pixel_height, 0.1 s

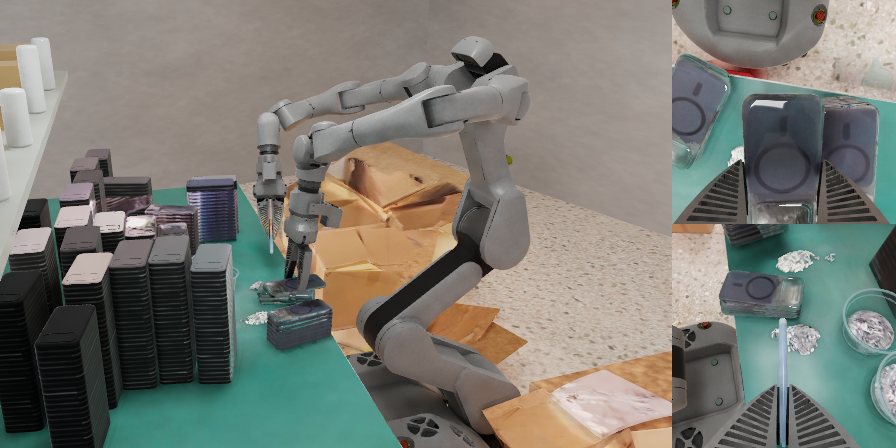R -191 739 1928, 4 87 -50, -100 0 -8, 7. L -103 738 1600, -16 99 -7, 44 0 -90, 72. Camera 855, 0 34 94, 100 0 0

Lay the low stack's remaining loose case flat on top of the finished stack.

R271235116500500500493 L298287117500490500489
